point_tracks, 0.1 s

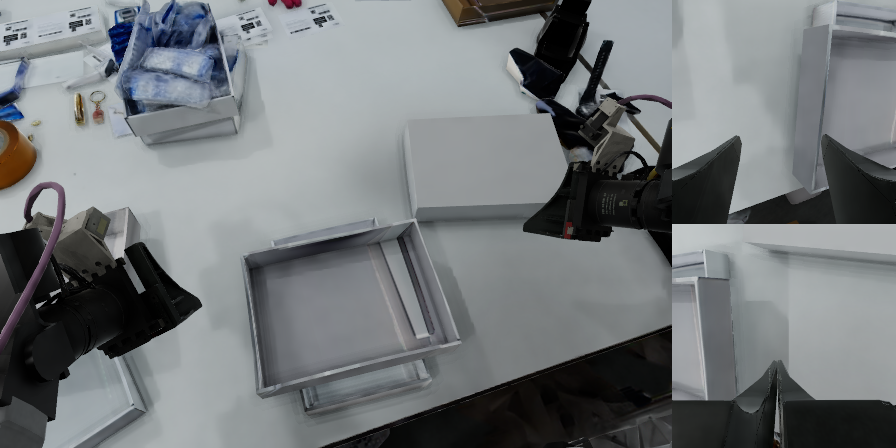R 283 -1 620, -52 -11 85, 85 6 53, 0. L -208 109 545, 22 -16 96, 86 -44 -27, 61. Camera 703, 0 -48 -88
0: (622.6, 233.6, 0.518)
1: (528.2, 222.6, 0.614)
2: (536.6, 223.5, 0.625)
10: (101.7, 352.5, 0.430)
11: (196.5, 297.6, 0.535)
12: (148.6, 322.2, 0.556)

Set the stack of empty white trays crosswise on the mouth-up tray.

0: (636.9, 210.2, 0.537)
1: (546.2, 202.8, 0.638)
2: (555.0, 203.4, 0.647)
10: (85.5, 331.4, 0.434)
11: (178.8, 283.5, 0.543)
12: (128.0, 307.6, 0.559)
